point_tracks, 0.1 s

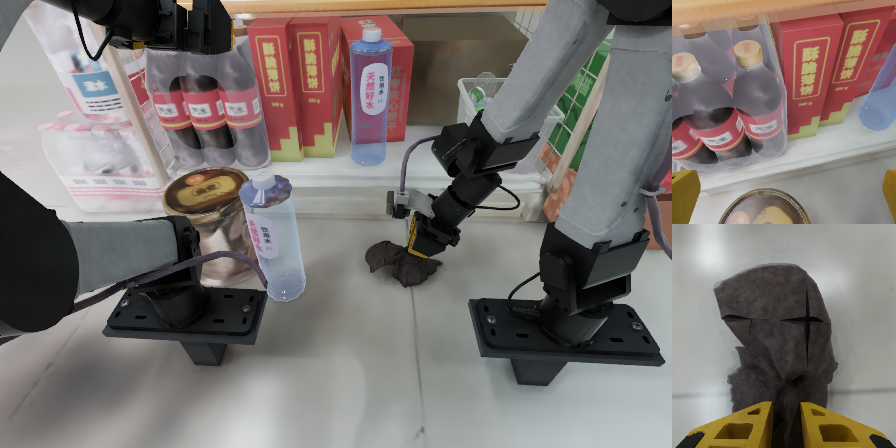R 146 40 646, -45 64 63, 13 -65 75, 13. L -198 -253 466, 26 -19 95, 96 16 -23, 93. Camera 410, -4 -75 -67
0: (456.9, 202.2, 0.571)
1: (414.4, 251.6, 0.634)
2: (413.6, 239.5, 0.658)
10: (111.5, -1.2, 0.352)
11: (226.3, 38.7, 0.453)
12: (154.4, 35.6, 0.479)

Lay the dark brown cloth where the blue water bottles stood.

0: (469.3, 183.4, 0.541)
1: (419.7, 227.5, 0.619)
2: (421.6, 220.6, 0.633)
10: (111.5, -1.2, 0.352)
11: (226.6, 38.7, 0.453)
12: (154.1, 35.6, 0.479)
